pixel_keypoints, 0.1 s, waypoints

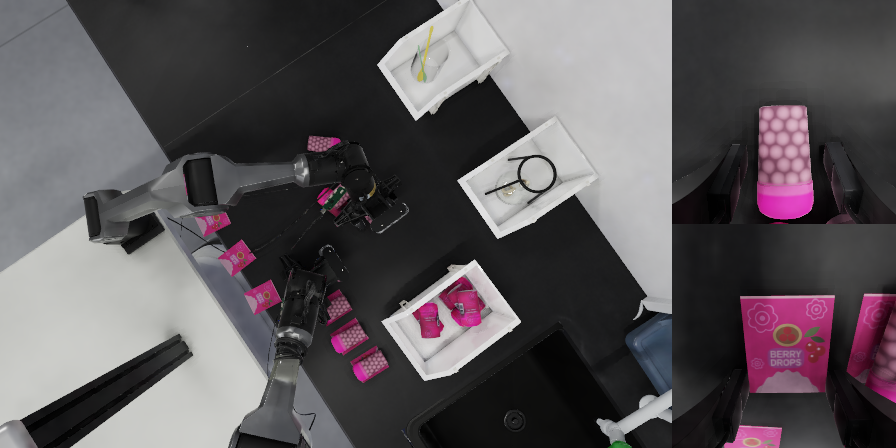R -69 141 911, -8 15 98, 58 81 -8, 52. L 83 -19 923, 25 40 88, -81 58 -3, 51. Camera 935, 0 -7 -100

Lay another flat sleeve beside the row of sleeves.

R469597492460577493477614494 L526449500523502500551472500
